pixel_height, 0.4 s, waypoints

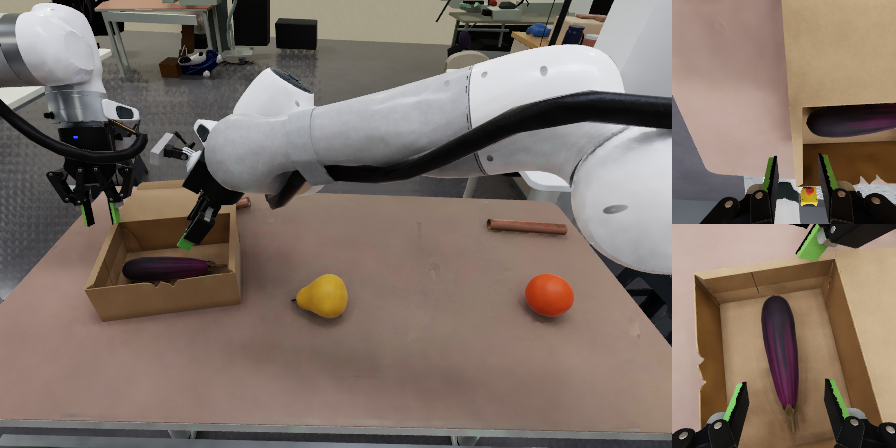R -253 445 526, -59 81 -3, -6 -1 100, 72. L -416 431 543, 8 91 -41, 98 0 20, 41. Camera 559, 2 62 78, 100 -4 0

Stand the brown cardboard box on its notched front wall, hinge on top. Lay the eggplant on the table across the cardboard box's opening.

R179232113498486503500 L102218128500500500499
